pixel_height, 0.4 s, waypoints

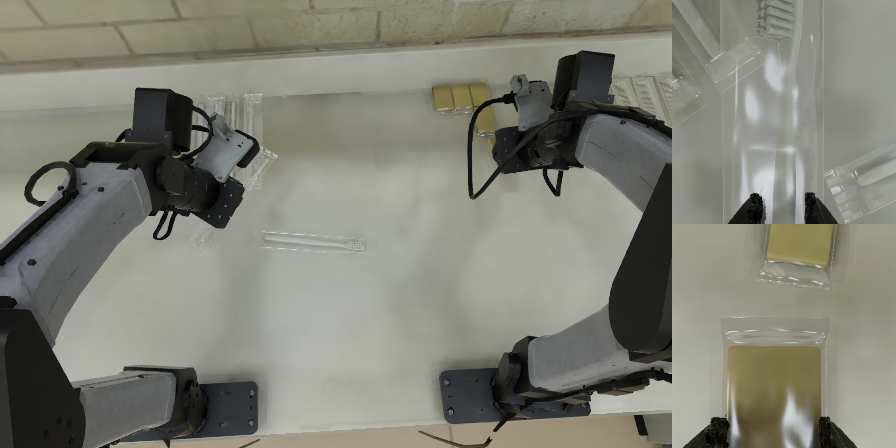R 267 636 391, -10 89 45, 99 3 16, 34. L -171 614 301, 23 92 32, 84 -2 -54, 17. Camera 702, -2 92 39, 100 2 0

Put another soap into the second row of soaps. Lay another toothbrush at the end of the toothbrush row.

R476121065506510498466 L188148087504455501483
